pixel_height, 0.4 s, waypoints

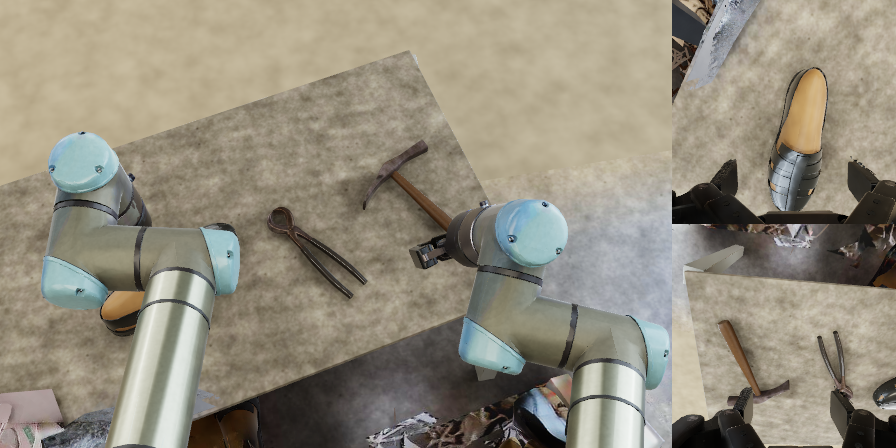R 152 1219 566, -22 90 38, -89 -3 -45, 66. L -278 1264 561, 5 100 6, -77 0 64, 88. Camera 1461, 0 90 44, 100 0 0

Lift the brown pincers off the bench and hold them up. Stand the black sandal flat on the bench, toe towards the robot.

R374248142500467497501 L154261114493517507500
